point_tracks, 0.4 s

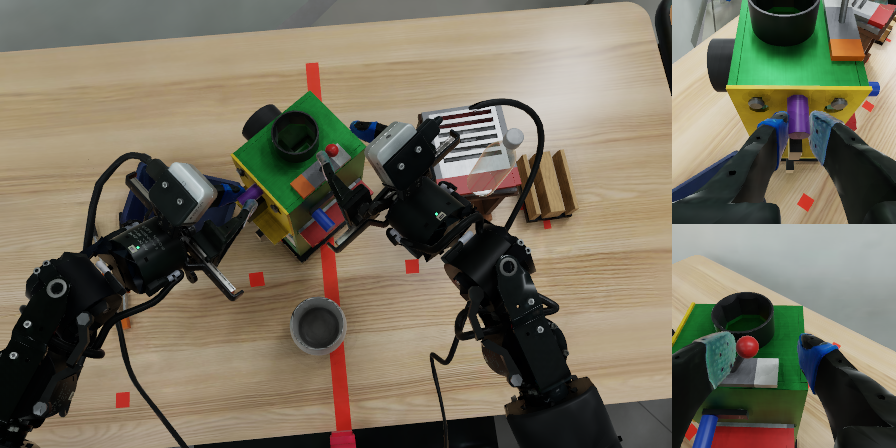R 3 -83 601, -67 -61 42, 72 -67 17, 39. L -98 -26 628, 64 -45 62, 68 70 -20, 13. Camera 813, 0 -26 -96
0: (425.2, 213.7, 0.551)
1: (318.3, 161.1, 0.596)
2: (360.2, 123.8, 0.606)
10: (149.7, 254.7, 0.554)
11: (254.3, 210.8, 0.625)
12: (233.8, 189.1, 0.631)

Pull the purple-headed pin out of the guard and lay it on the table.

0: (442.8, 233.2, 0.542)
1: (333.1, 177.9, 0.588)
2: (374.9, 140.4, 0.598)
10: (130.3, 272.1, 0.550)
11: (233.6, 221.3, 0.622)
12: (221.3, 208.1, 0.626)
